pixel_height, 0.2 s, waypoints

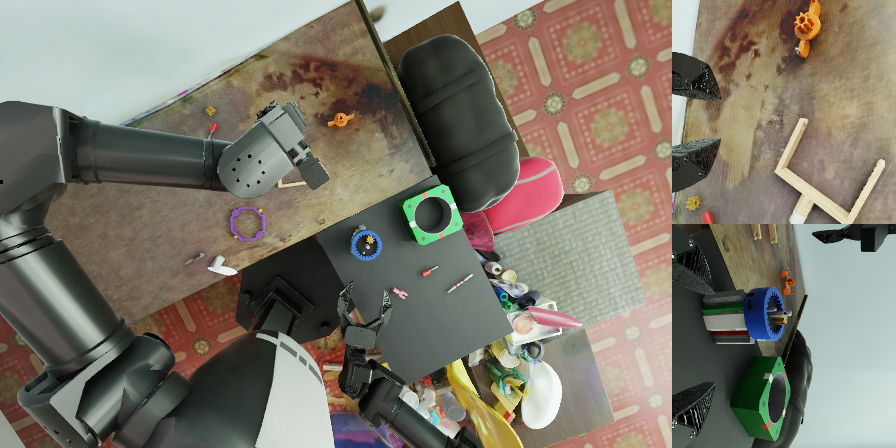R 91 741 -242, 22 25 94, 97 0 -23, 85. L -130 702 184, -17 93 34, -83 5 -56, 36. Camera 819, 0 99 -11, 100 0 0

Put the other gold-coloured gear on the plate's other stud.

R369283077499499500499 L218110065508473513501
